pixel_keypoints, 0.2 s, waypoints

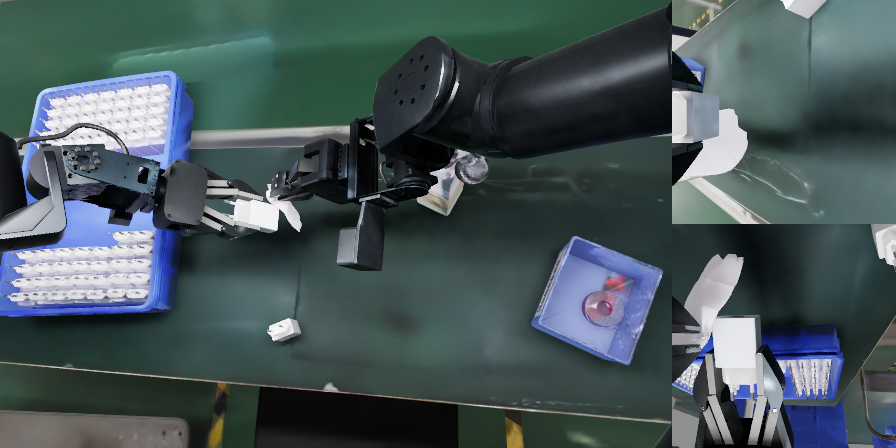R -75 -50 599, -75 14 65, -66 -25 -71, 9. L -122 -15 601, 80 20 56, 5 -96 27, 36. Camera 715, -19 -28 -94

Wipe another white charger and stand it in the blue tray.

R510422498451453493441446503 L326453502415473495413493511
